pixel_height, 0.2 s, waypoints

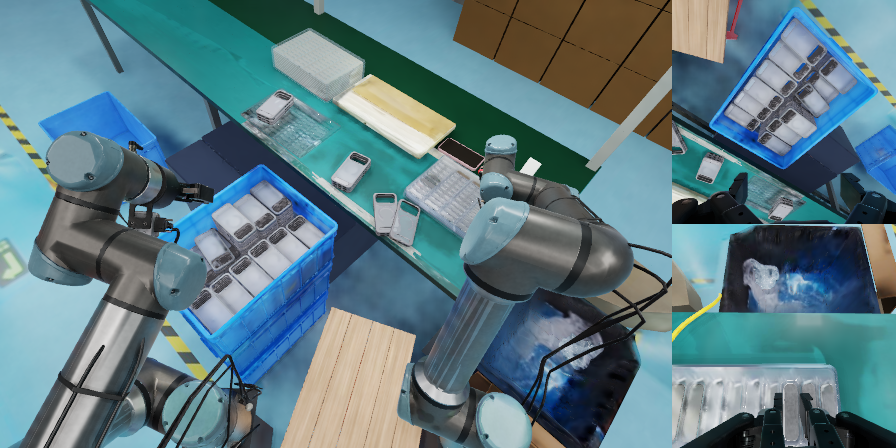R 524 974 627, 24 94 -24, -71 0 -71, 20. L -293 618 465, 4 88 48, -100 1 6, 88. Camera 1039, 2 84 55, 100 -3 0

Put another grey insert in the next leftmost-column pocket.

R493230063500500500501 L186198421500500500501
